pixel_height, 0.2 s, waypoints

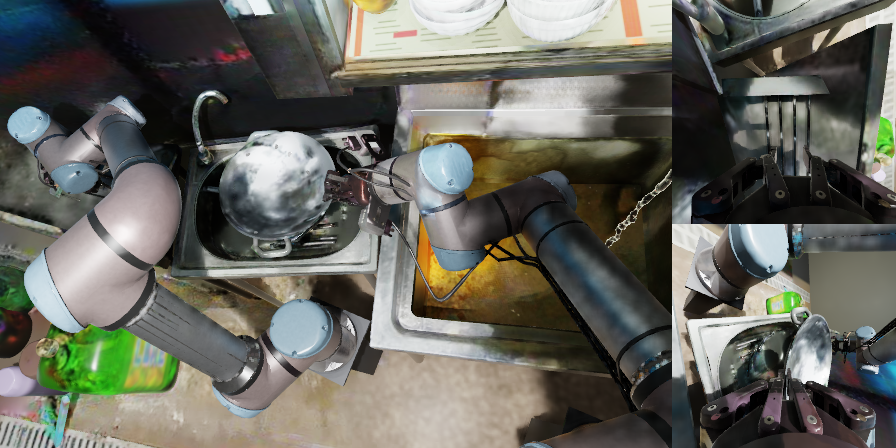R -201 827 374, -75 63 20, -61 -77 16, 6. L -833 954 542, -17 98 10, -36 4 -93, 45. Camera 1023, -21 91 35, 97 22 0

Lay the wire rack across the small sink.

R333195197500500500494 L109176066498498502501
